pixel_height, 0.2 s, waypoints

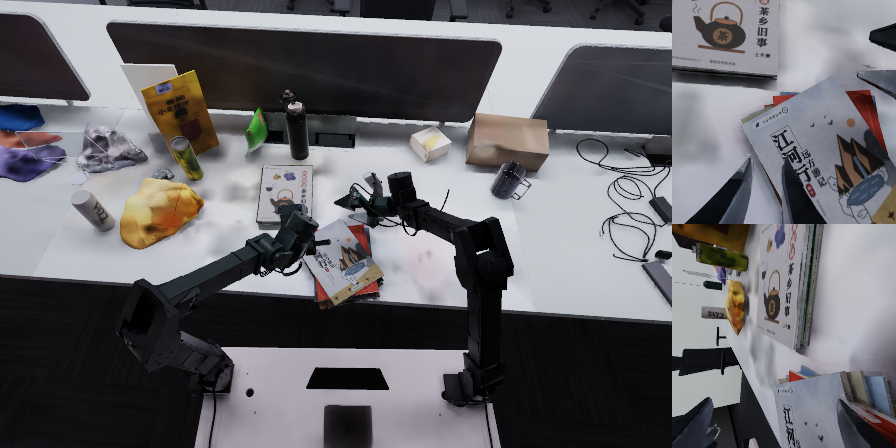R 34 875 609, -86 45 24, 48 87 11, 88. L -82 844 491, 10 75 65, 99 -15 2, 22. Camera 978, 1 84 54, 100 -1 0

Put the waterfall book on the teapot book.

R354220100501490503501 L305251110500485500499
